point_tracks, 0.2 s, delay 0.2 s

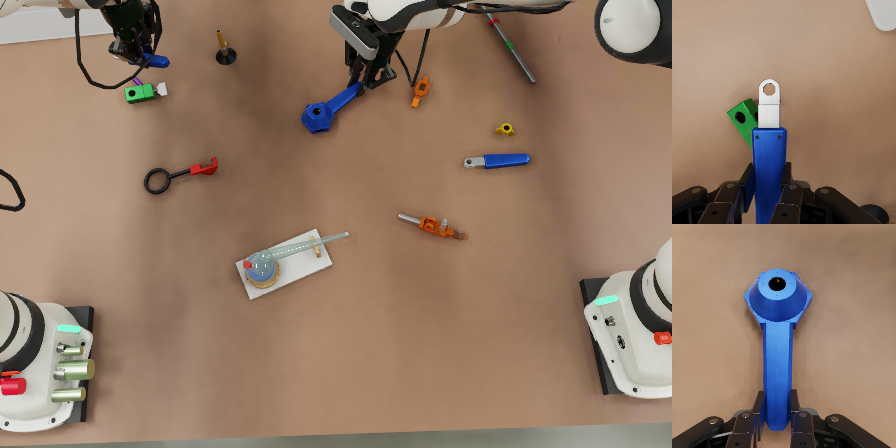R 44 -291 1219, -33 58 74, -63 -72 28, 24. L -386 -338 1164, 4 45 89, 32 -85 41, 27. Camera 1067, -2 -34 -94
0: (378.6, 41.0, 1.130)
1: (363.5, 94.0, 1.213)
2: (350.2, 80.5, 1.226)
10: (123.7, 11.4, 1.057)
11: (151.0, 49.1, 1.173)
12: (140.5, 66.0, 1.154)

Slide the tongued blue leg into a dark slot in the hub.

0: (378.5, 41.0, 1.130)
1: (359.9, 90.3, 1.217)
2: (353.7, 84.1, 1.222)
10: (134.6, 12.2, 1.035)
11: (160.7, 56.7, 1.144)
12: (153.1, 62.7, 1.138)
